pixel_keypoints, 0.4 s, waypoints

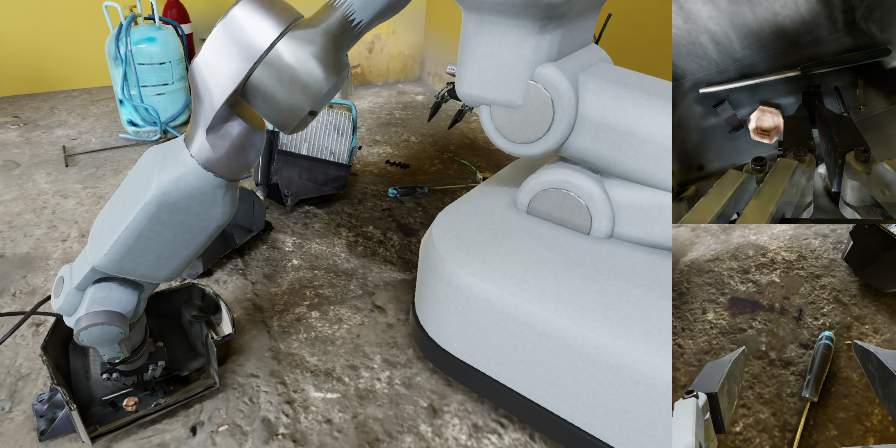R 273 -266 1351, -57 82 -3, -62 -41 67, 70. L -311 269 842, -10 64 77, 95 -16 26, 8. Camera 690, 0 -85 -52

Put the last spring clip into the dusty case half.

R628295500 L294698500322740502297749498
